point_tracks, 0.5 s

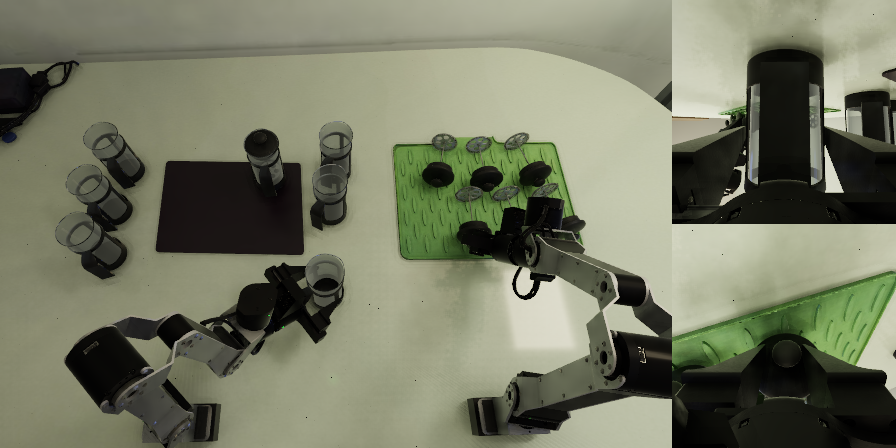R 296 40 888, -27 -6 96, -94 -21 -28, 34. L -19 120 827, 72 -33 61, -62 -71 34, 75. Camera 867, -1 -42 -91
0: (515.2, 249.7, 0.772)
1: (487.2, 245.6, 0.895)
2: (465.5, 240.7, 0.880)
10: (277.0, 313.1, 0.754)
11: (311.6, 266.9, 0.844)
12: (341.2, 303.7, 0.811)

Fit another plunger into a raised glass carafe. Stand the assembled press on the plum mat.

0: (517.0, 246.1, 0.756)
1: (481.4, 241.4, 0.874)
2: (473.3, 239.4, 0.869)
10: (277.5, 312.5, 0.753)
11: (319.3, 275.3, 0.835)
12: (334.0, 293.6, 0.818)
